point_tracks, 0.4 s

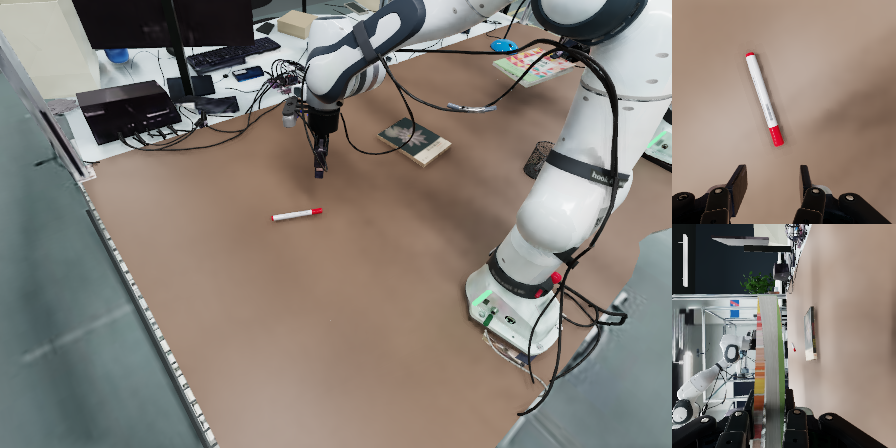R 819 -620 1378, -88 37 -29, 0 61 79, 24. L -43 -143 953, -9 78 61, 1 -62 79, 46. Camera 773, 8 -65 -76
0: (574.3, 52.6, 1.413)
1: (555.3, 54.4, 1.361)
2: (549.7, 65.7, 1.395)
10: (322.7, 125.9, 0.879)
11: (320.3, 163.4, 0.979)
12: (319.1, 175.9, 0.927)

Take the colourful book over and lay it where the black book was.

0: (583.8, 53.5, 1.443)
1: (563.7, 58.0, 1.400)
2: (561.1, 63.1, 1.416)
10: (303.6, 147.1, 0.861)
11: (301.1, 177.1, 0.970)
12: (305.2, 193.7, 0.928)
